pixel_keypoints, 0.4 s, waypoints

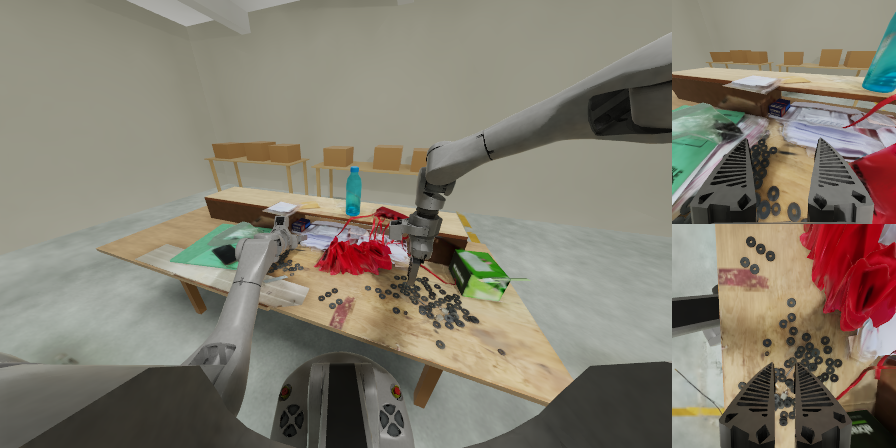R 257 184 647, 0 89 46, 33 -44 83, 35. L -203 61 880, 0 -2 100, 100 -1 0, 119. Base. Camera 585, 0 -89 -46

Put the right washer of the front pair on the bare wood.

R581537500574586507574573494 L450523500472519500442520500 B519500507
